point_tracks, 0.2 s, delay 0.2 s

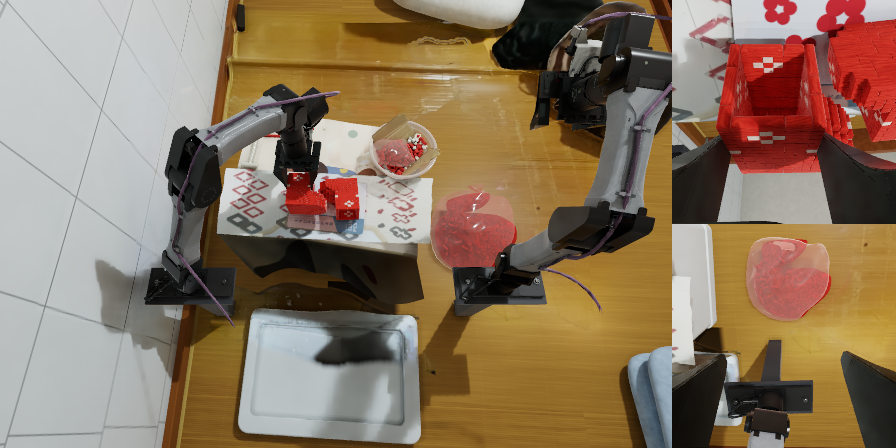R 465 -215 822, 1 -9 100, 100 1 -1, 87. L -96 -107 1012, 6 49 87, 100 3 -9, 62. Camera 991, -2 -38 -92
0: (591.1, 112.1, 0.703)
1: (529.3, 122.8, 0.822)
2: (579.8, 123.4, 0.822)
10: (291.9, 153.6, 0.908)
11: (314.9, 183.6, 1.009)
12: (283.9, 183.1, 1.016)

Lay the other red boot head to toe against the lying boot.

0: (591.1, 112.1, 0.702)
1: (529.3, 122.8, 0.822)
2: (579.9, 123.3, 0.821)
10: (293.3, 157.1, 0.923)
11: (310.3, 187.1, 1.026)
12: (285.8, 186.9, 1.027)
